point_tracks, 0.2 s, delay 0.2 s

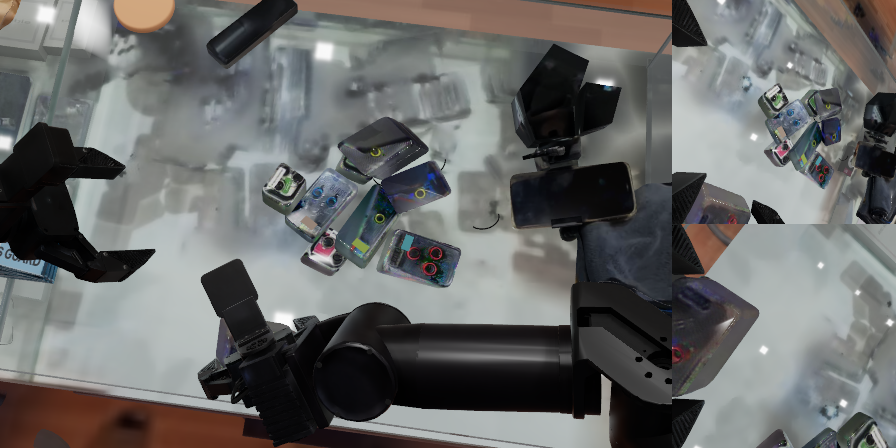R -97 153 1056, -16 -2 99, 89 -42 14, 102. L -219 -12 969, 62 -1 78, 38 88 -29, 103. Camera 1061, 0 -32 -95
0: (266.1, 364.1, 0.938)
1: (213.4, 368.7, 1.047)
2: (302.3, 325.1, 1.065)
10: (51.1, 213.2, 0.875)
11: (161.2, 261.5, 0.951)
12: (127.3, 167.5, 0.987)

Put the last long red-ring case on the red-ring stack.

0: (263.0, 358.7, 0.907)
1: (210.9, 362.6, 1.017)
2: (298.7, 320.0, 1.033)
10: (51.2, 213.2, 0.874)
11: (161.2, 261.6, 0.951)
12: (127.4, 167.5, 0.987)
